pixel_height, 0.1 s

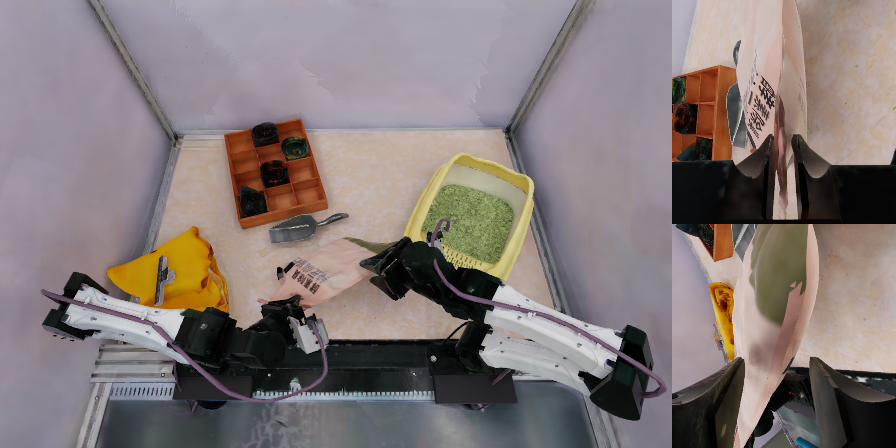R 57 792 335, -50 62 61, 45 78 -43, 50. L -105 779 254, 64 45 63, 26 64 -72, 10. Camera 970, -3 87 50, 100 3 0

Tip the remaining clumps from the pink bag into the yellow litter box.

R374270174500503500539 L305308190495504494490
